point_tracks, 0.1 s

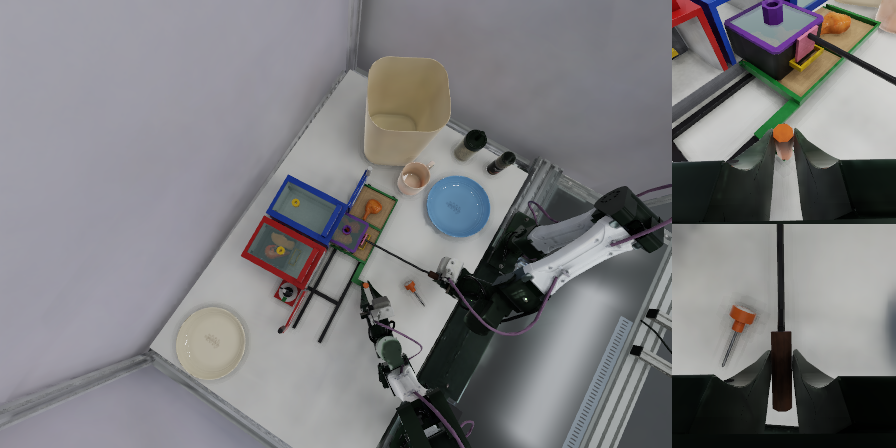R 290 152 889, -66 -23 72, 47 -87 16, 18. L 86 178 905, -26 -91 31, 96 -26 6, 16. Camera 986, 0 -18 -98
0: (478.9, 293.6, 0.803)
1: (434.6, 283.2, 0.886)
2: (440.2, 271.3, 0.892)
10: (378.0, 326.8, 0.869)
11: (371.5, 283.3, 0.906)
12: (359.5, 286.6, 0.904)

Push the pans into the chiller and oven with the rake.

0: (466.0, 289.6, 0.807)
1: (424.1, 278.6, 0.891)
2: (426.7, 272.3, 0.894)
10: (378.9, 324.0, 0.870)
11: (372.1, 281.0, 0.910)
12: (362.5, 283.4, 0.909)
